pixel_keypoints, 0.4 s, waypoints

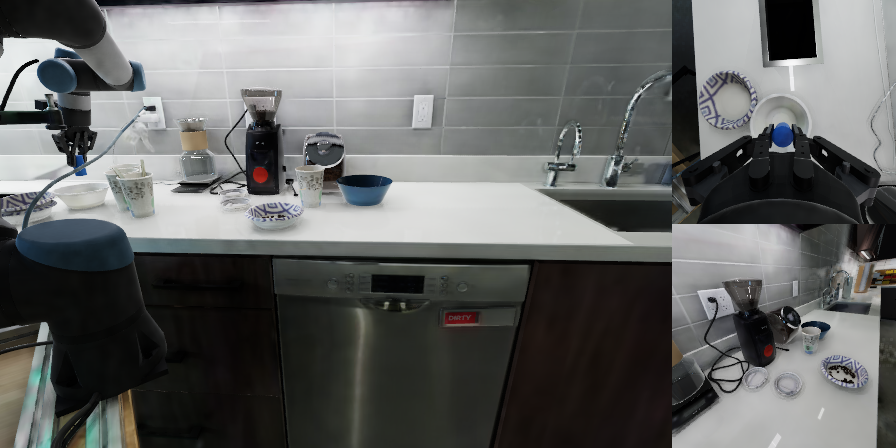R -781 -195 1017, -25 89 37, 14 -35 93, 28. Camera 310, -1 -94 -35

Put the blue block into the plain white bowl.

R241362510240422523246420497
